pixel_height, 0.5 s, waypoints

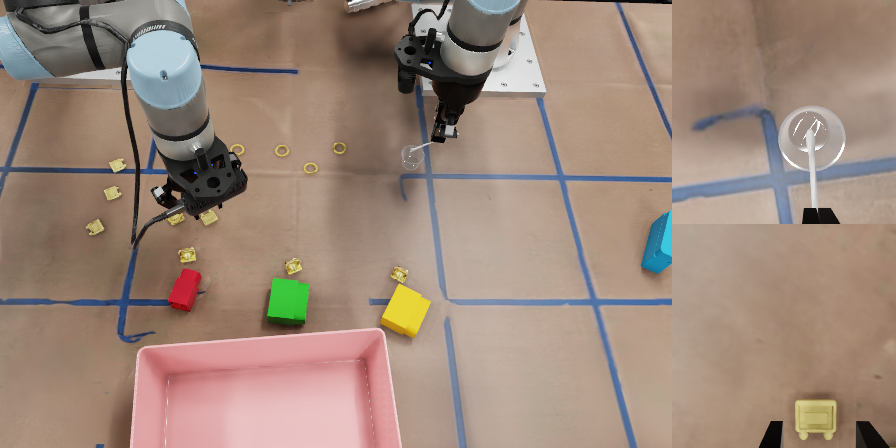R -165 764 457, 0 100 1, -84 1 -55, 35. L 213 715 578, 0 100 0, 13 1 99, 2. Camera 804, 5 87 49, 100 -6 0

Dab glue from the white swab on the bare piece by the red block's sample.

R144148052500553500501 L438137087500500500498
